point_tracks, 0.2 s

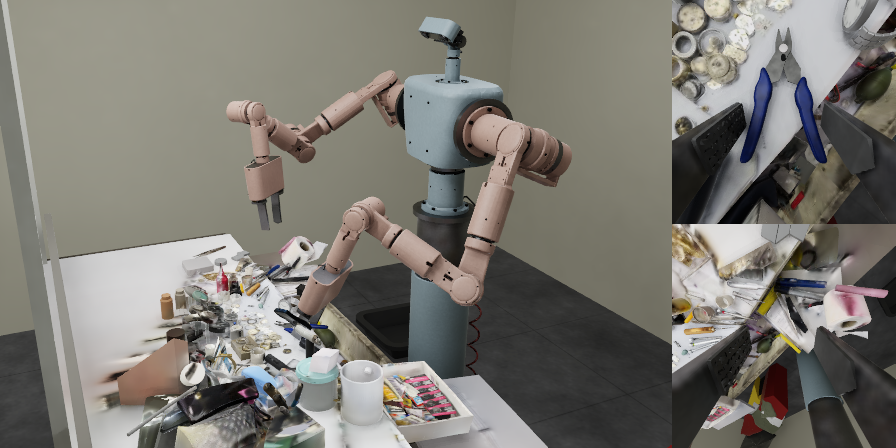R -190 -6 2043, 10 95 31, 43 -32 84, 62. L -73 249 1692, -36 79 49, 45 -31 84, 73. Camera 908, 0 -94 -34
0: (265.9, 182.6, 2.006)
1: (264.1, 226.5, 2.009)
2: (278.2, 217.6, 2.078)
10: (323.2, 289.3, 1.633)
11: (314.9, 318.1, 1.730)
12: (296.3, 334.6, 1.653)

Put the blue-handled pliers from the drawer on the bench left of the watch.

0: (265.1, 182.4, 2.007)
1: (263.3, 226.2, 2.010)
2: (277.3, 217.5, 2.078)
10: (323.5, 289.4, 1.633)
11: (316.0, 317.5, 1.734)
12: (295.6, 335.5, 1.649)
